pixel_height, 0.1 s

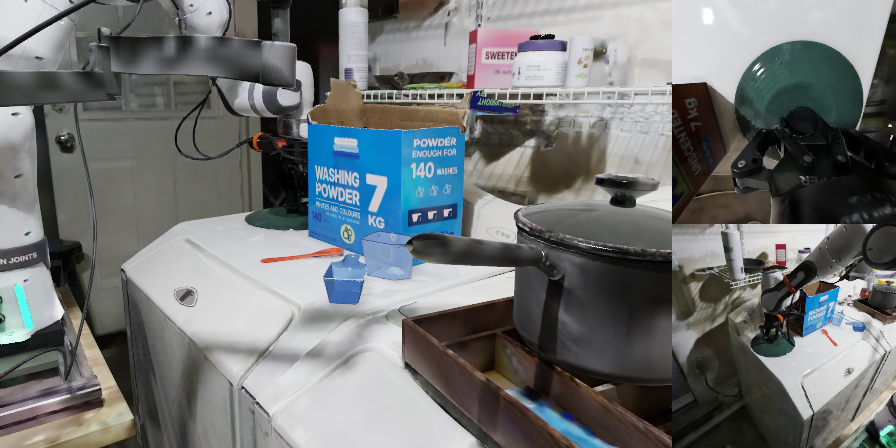R -99 277 1303, -1 100 -1, -57 0 82, 55. Camera 307, 0 24 97, 100 0 0

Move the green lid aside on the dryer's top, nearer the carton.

R299206030500501499460
